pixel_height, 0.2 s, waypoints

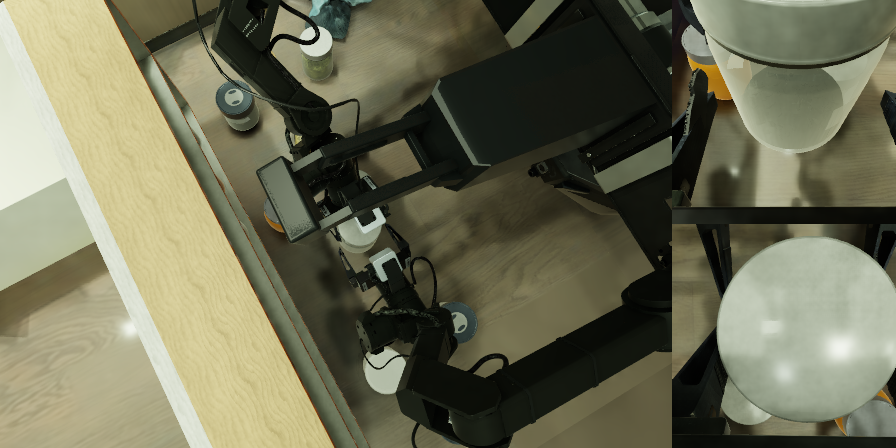R 41 800 144, 27 83 -48, -87 0 -49, 81. L 59 846 116, -45 38 81, 88 -1 48, 101. Camera 1055, 0 98 18, 100 0 0

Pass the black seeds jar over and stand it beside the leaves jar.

R358224255500500500477 L359234196500500501501
